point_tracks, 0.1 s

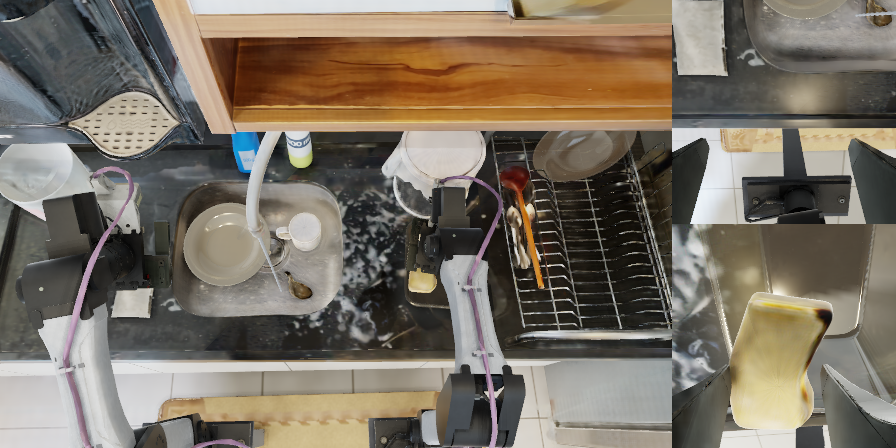R 184 84 1023, 0 6 100, 99 16 -1, 55. L -319 74 833, 1 -12 99, 100 -1 -1, 87. Camera 1291, 0 -36 -93
0: (439.2, 267.1, 0.903)
1: (408.9, 262.5, 1.023)
2: (445.4, 268.5, 1.023)
10: (108.5, 286.9, 0.714)
11: (174.3, 268.6, 0.833)
12: (109.7, 269.3, 0.834)

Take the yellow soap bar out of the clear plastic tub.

0: (419.6, 272.5, 0.868)
1: (403.1, 263.0, 0.988)
2: (420.1, 265.0, 0.987)
